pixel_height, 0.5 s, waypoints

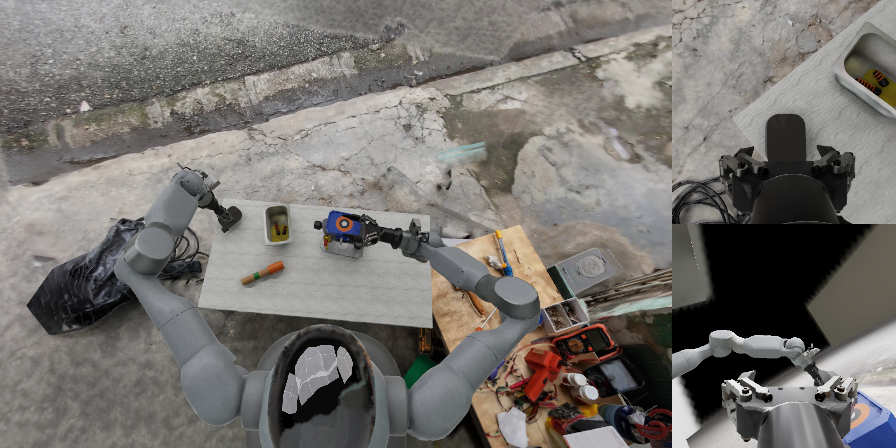R 40 1019 432, -96 -25 15, 1 49 87, 96. L -420 1252 573, 11 99 12, 73 0 -68, 96. Camera 1553, 1 92 39, 100 -1 0

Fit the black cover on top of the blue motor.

R344225534500500500501 L233216254500500500501
